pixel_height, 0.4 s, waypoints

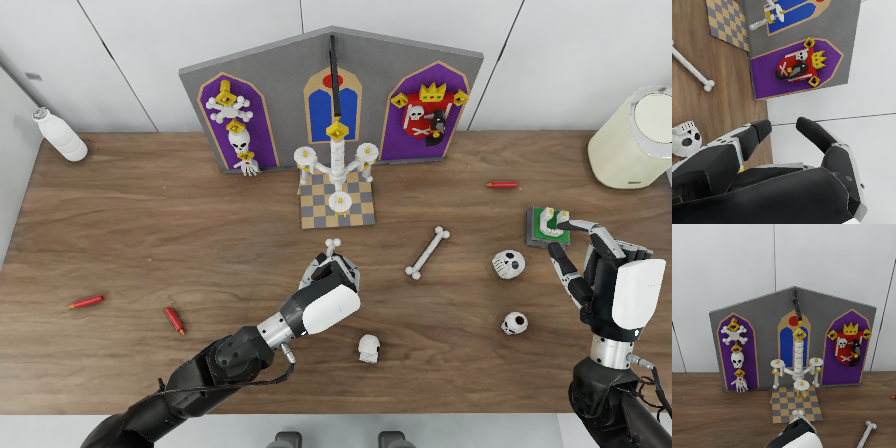R 320 600 249, -42 37 83, 11 -89 45, 23, tips -8 133 177, -5 177 172, -12 129 110, -34 125 105, -51 127 109. L -13 739 272, -11 40 91, 99 9 8, 8, tips 50 142 167, 46 171 161, 41 131 105, 62 128 97, 78 128 96. Camera 849, 0 91 41, 100 0 0

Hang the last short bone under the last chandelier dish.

R559236248500500500507t500501500i500500500m500500500 L345246125509514512492t500500500i500500500
